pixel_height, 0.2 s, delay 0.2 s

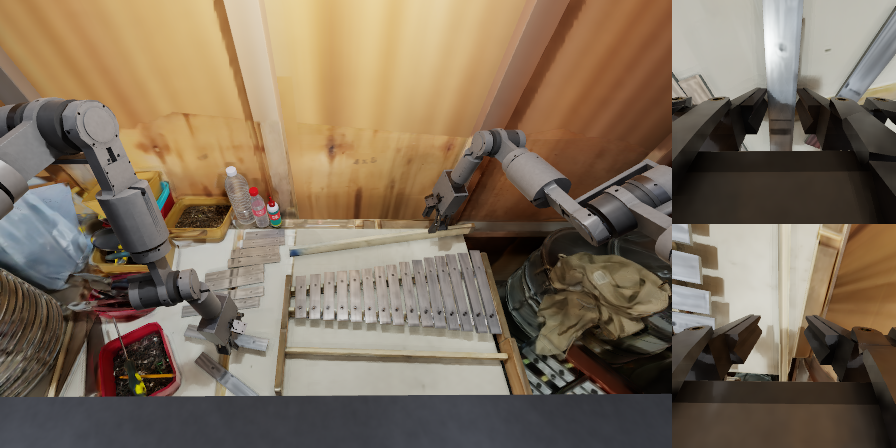R 304 829 619, -10 99 8, -15 -9 98, 49. L -271 889 267, 0 100 2, -16 1 -99, 32. Base. Camera 931, 0 81 59, 100 0 0

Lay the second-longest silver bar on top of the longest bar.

R430222101500500500500 L235347042500513500468 B500500500
